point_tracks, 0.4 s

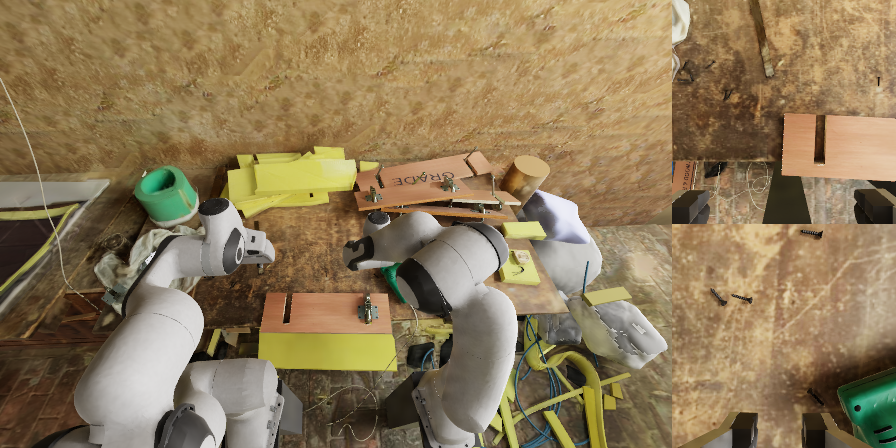R 135 152 1138, -2 61 79, 100 -6 7, 24. L -285 129 872, 0 61 80, 100 -3 3, 78. Camera 1091, -1 -62 -79
0: (372.6, 245.0, 1.044)
1: (363.8, 261.6, 1.137)
2: (374.4, 260.9, 1.140)
10: (233.9, 244.2, 0.777)
11: (260.7, 264.7, 0.874)
12: (229.0, 265.8, 0.871)

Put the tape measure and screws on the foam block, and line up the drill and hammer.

0: (356.8, 248.8, 1.056)
1: (350.1, 265.3, 1.149)
2: (360.6, 264.4, 1.152)
